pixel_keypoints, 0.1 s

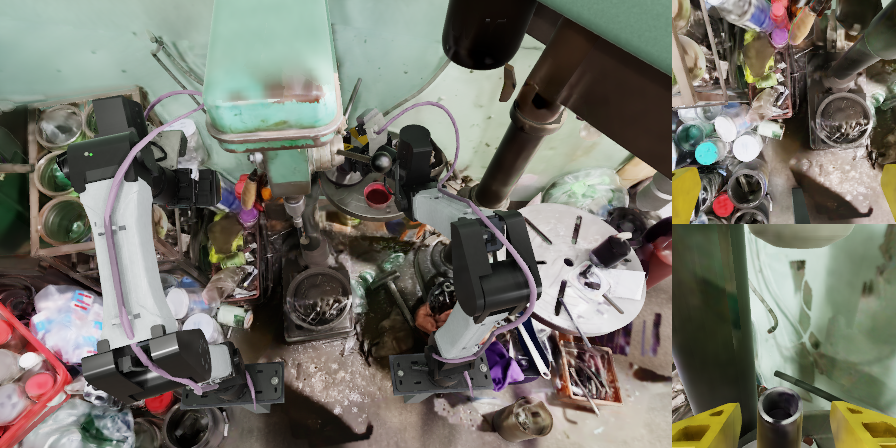R 24 -187 832, -74 -51 44, 66 -66 35, 46. L -279 -54 683, -2 7 100, 100 -6 2, 94. Camera 1245, 0 -52 -85

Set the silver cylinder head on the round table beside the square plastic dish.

R554417513501400518521374524 L317438500380453500314459500
